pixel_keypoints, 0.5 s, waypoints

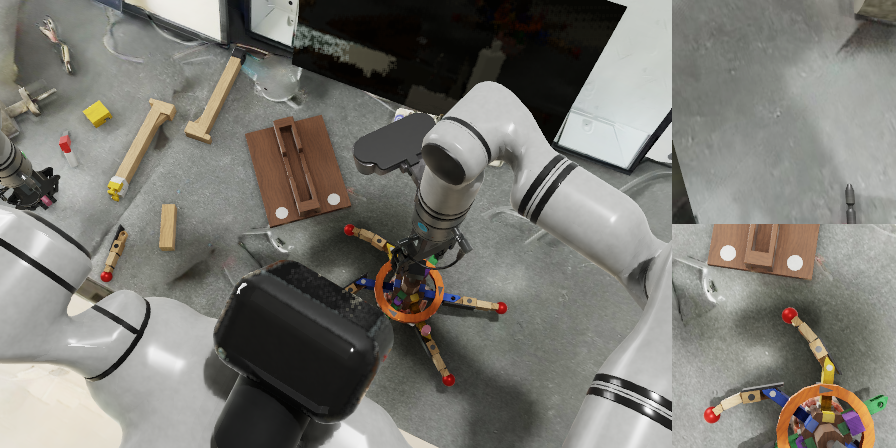R 115 48 843, 0 37 93, 90 -40 16, 47. L -513 -42 1095, -9 30 95, 69 -67 28, 11. Camera 1013, 0 -38 -93

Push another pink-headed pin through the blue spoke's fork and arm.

R597504500558555505610549495 L186426500217459499208470502
